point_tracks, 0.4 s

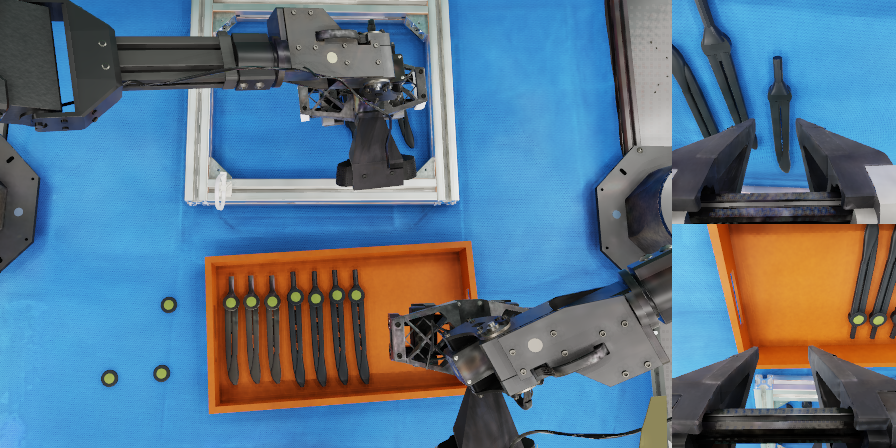R 124 112 662, -4 7 100, -100 3 -4, 38. L 27 -154 788, -6 3 100, -99 11 -6, 29. Camera 787, 4 -19 -98
0: (476.8, 338.6, 0.542)
1: (473.2, 323.9, 0.663)
2: (421.6, 326.0, 0.660)
10: (365.8, 83.6, 0.668)
11: (337.8, 109.5, 0.786)
12: (374.3, 105.9, 0.789)

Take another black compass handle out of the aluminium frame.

0: (477.1, 338.3, 0.542)
1: (473.3, 323.8, 0.663)
2: (421.8, 325.8, 0.660)
10: (363.9, 78.1, 0.669)
11: (335.4, 104.7, 0.787)
12: (371.3, 101.0, 0.790)
